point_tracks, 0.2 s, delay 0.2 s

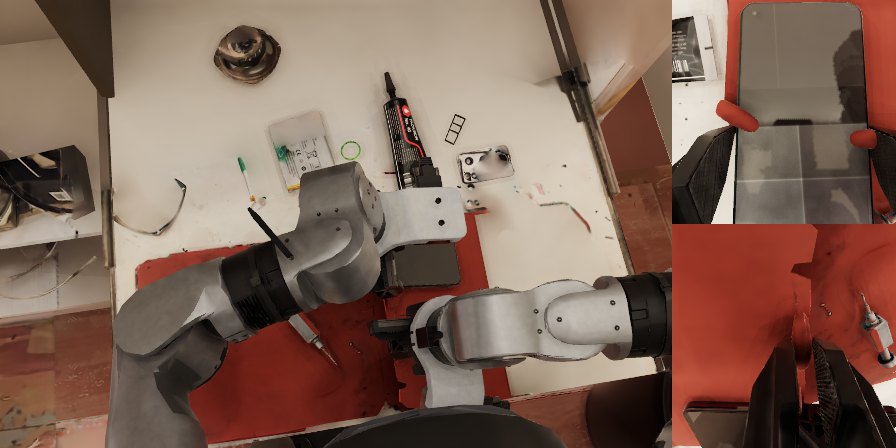R 64 118 628, -32 25 92, -94 1 -33, 9. L 57 30 659, 31 27 91, 11 94 -31, 73. Camera 688, 0 -31 -95
0: (462.0, 333.5, 0.518)
1: (414.6, 343.3, 0.632)
2: (387.4, 345.6, 0.623)
10: (359.2, 221.8, 0.549)
11: (397.5, 297.5, 0.644)
12: (385.1, 210.7, 0.673)

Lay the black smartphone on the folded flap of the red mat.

0: (461.6, 333.8, 0.518)
1: (410.1, 343.8, 0.631)
2: (391.5, 345.4, 0.625)
10: (359.7, 222.1, 0.550)
11: (395.1, 277.7, 0.652)
12: (388.3, 229.0, 0.668)
